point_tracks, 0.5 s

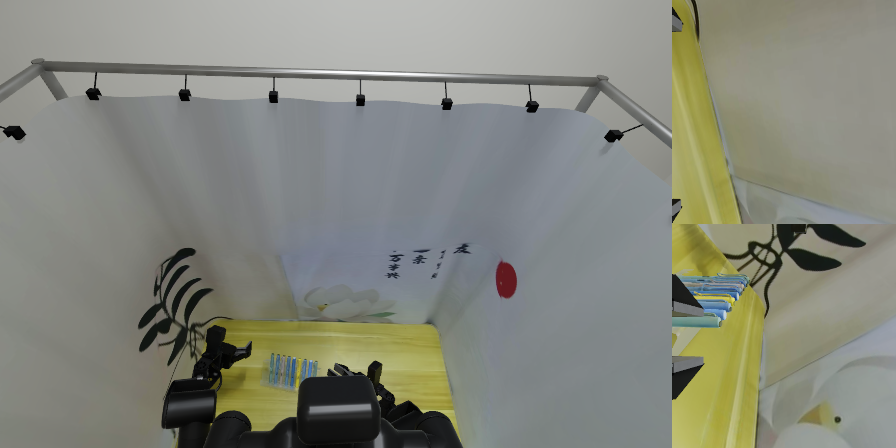R -6 521 1102, -79 -30 54, 60 -16 79, 31. L -341 391 1075, 20 -22 95, 96 23 -15, 107. Camera 1297, 3 -66 -75
0: (362.5, 390.9, 1.037)
1: (330.0, 374.7, 1.082)
2: (338.6, 367.2, 1.122)
10: (217.9, 359.0, 0.961)
11: (254.4, 342.1, 1.066)
12: (220.9, 331.9, 1.085)

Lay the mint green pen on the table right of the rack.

0: (360.5, 390.0, 1.052)
1: (327.3, 375.6, 1.086)
2: (334.8, 367.8, 1.128)
